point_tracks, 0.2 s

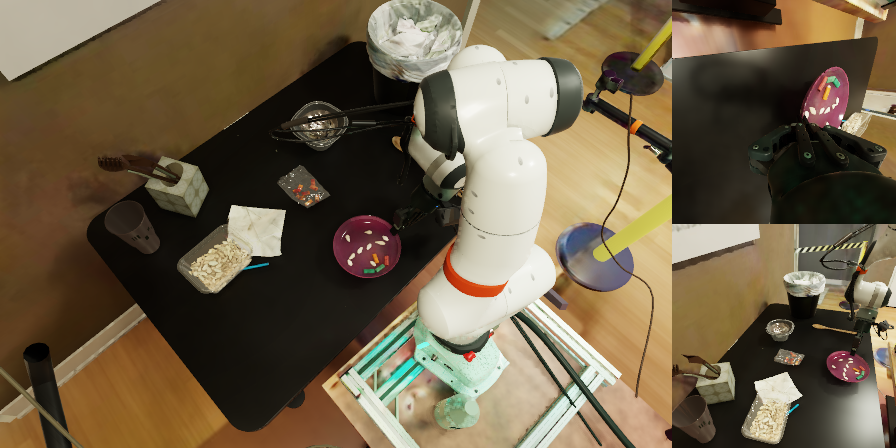R 166 18 1209, -52 63 57, -69 8 -72, 5. Camera 1152, 0 -46 -89
0: (422.4, 202.1, 1.141)
1: (397.8, 230.1, 1.218)
2: (392.6, 230.9, 1.200)

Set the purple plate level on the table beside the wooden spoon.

0: (422.6, 201.5, 1.132)
1: (397.0, 230.0, 1.207)
2: (392.8, 230.5, 1.192)
